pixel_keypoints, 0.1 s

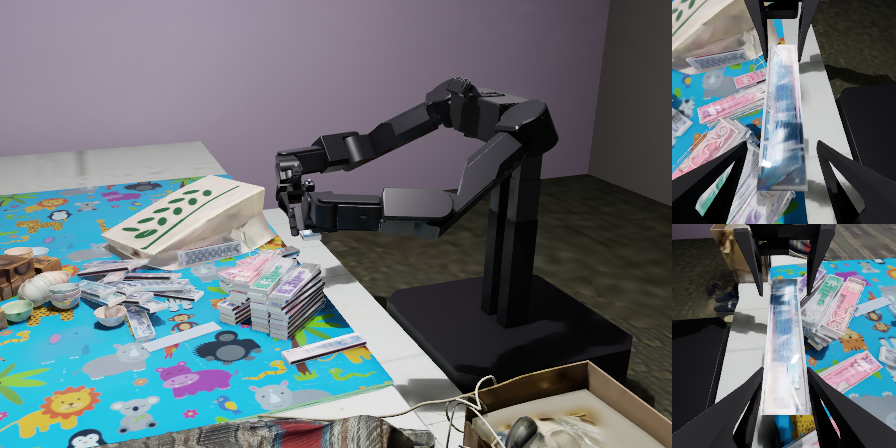R -108 -27 2005, 21 83 -52, -97 10 -24, 48. L -71 19 1875, -19 42 88, 96 -9 25, 80. Camera 853, 0 -94 -34

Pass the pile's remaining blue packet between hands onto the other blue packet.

R456437500472485499453487500 L481483500491510499458514500
